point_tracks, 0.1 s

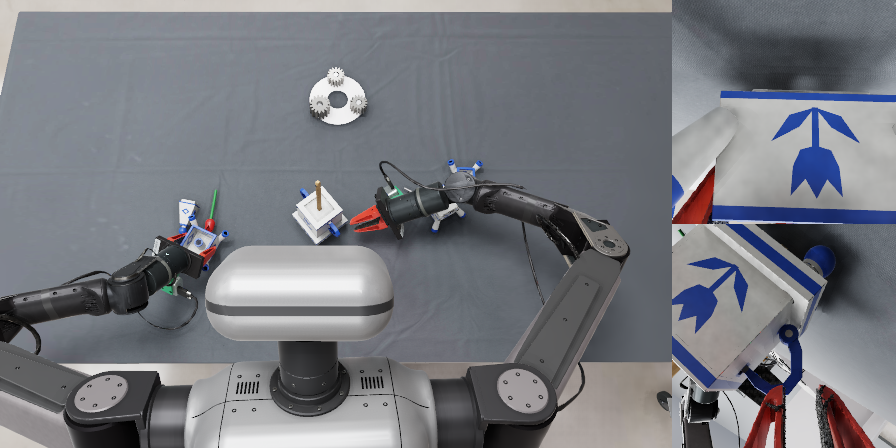R 48 2 1117, -86 31 40, 48 75 46, 15. L -295 40 1128, 29 -33 90, -90 -41 14, 61. Camera 1142, 1 -31 -95
0: (410.6, 207.0, 1.069)
1: (354.8, 218.8, 1.109)
2: (362.4, 231.2, 1.125)
10: (166.0, 265.0, 1.020)
11: (182.3, 235.0, 1.134)
12: (214.9, 250.6, 1.123)

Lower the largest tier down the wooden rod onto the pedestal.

0: (410.5, 207.0, 1.069)
1: (354.8, 218.9, 1.109)
2: (362.3, 231.2, 1.125)
10: (164.8, 263.9, 1.014)
11: (189.6, 237.0, 1.124)
12: (205.6, 244.8, 1.119)
